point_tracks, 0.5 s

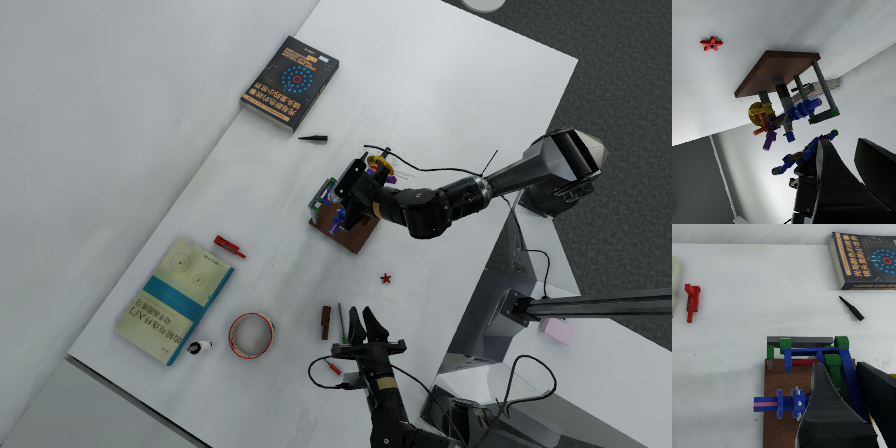R 14 -70 708, -53 -25 81, 57 -82 11, 26. L 47 180 674, -20 -71 68, -93 -7 -35, 22. Camera 876, 0 -26 -97
0: (379.4, 201.8, 0.611)
1: (336.5, 199.2, 0.706)
2: (349.2, 181.2, 0.711)
10: (377.2, 376.6, 0.593)
11: (350.2, 315.3, 0.667)
12: (369.8, 314.8, 0.682)

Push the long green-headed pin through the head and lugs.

0: (377.1, 208.0, 0.633)
1: (337.4, 200.9, 0.728)
2: (346.2, 187.7, 0.730)
10: (377.4, 376.6, 0.593)
11: (350.3, 315.3, 0.667)
12: (369.9, 314.8, 0.681)
